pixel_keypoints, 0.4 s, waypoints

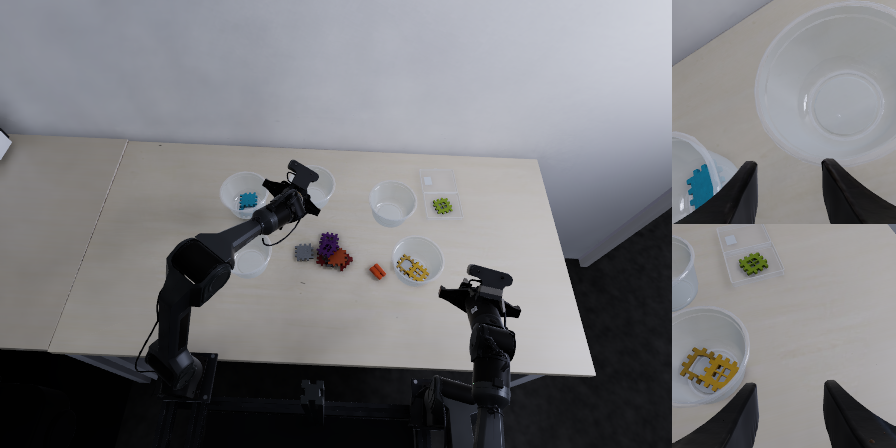R 310 140 892, 19 -29 94, 96 25 -11, 36. L -120 -84 1106, -8 -20 98, 86 49 17, 37. Camera 1052, 2 -50 -87

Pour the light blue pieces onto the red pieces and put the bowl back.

R646633500624587500652599500 L426478493439474495418459492
